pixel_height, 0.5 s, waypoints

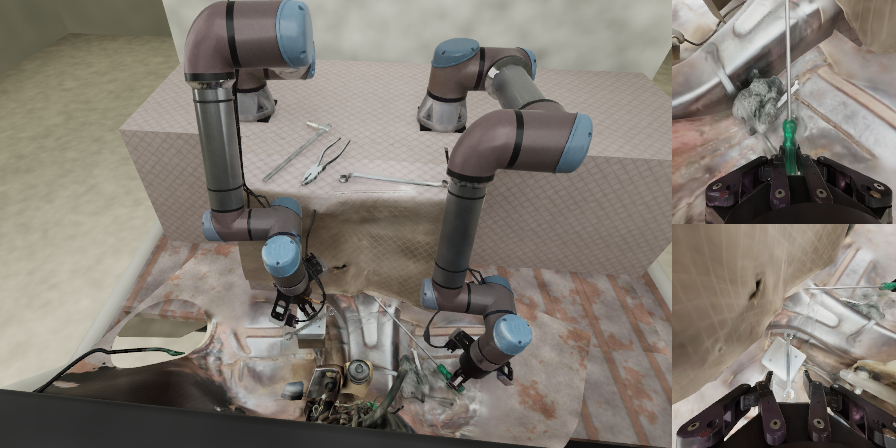R -85 910 595, 10 97 20, 56 11 -82, 49. L 325 1062 459, -20 98 6, 73 11 68, 19. Camera 1113, 0 70 71, 100 0 0

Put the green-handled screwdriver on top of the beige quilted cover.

R305308203500500500501 L470335255508483504481
